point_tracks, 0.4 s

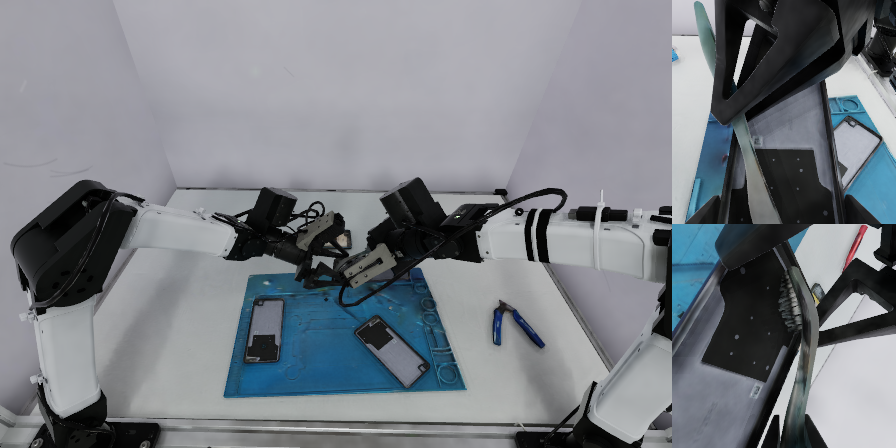R 76 54 692, -42 16 90, -52 -85 -9, 14. L 13 91 689, 91 37 22, -7 62 -78, 73. Camera 656, 1 -76 -65
0: (406.9, 243.9, 0.585)
1: (376.2, 256.6, 0.694)
2: (368.0, 243.1, 0.691)
10: (288.3, 247.4, 0.663)
11: (341.1, 284.8, 0.652)
12: (343.4, 252.1, 0.725)

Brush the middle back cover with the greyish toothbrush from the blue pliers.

0: (430.1, 251.6, 0.558)
1: (392.4, 262.4, 0.665)
2: (387.1, 254.1, 0.664)
10: (288.3, 246.6, 0.662)
11: (341.4, 281.7, 0.656)
12: (343.5, 252.7, 0.720)
